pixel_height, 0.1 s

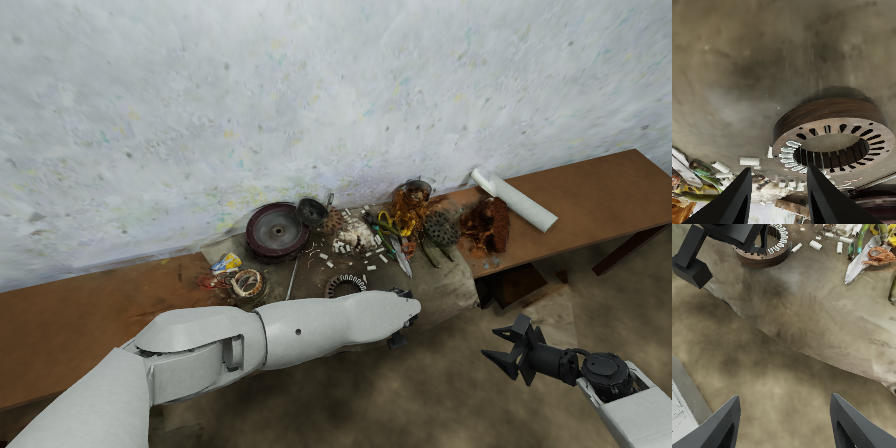R 349 764 231, -59 65 49, 64 0 77, 55. L 110 866 363, -12 91 40, -96 1 -30, 34. Base. Camera 958, 0 80 60, 100 1 0

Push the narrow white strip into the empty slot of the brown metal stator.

R492343195500500500499 L378306093500500500499 B508506494
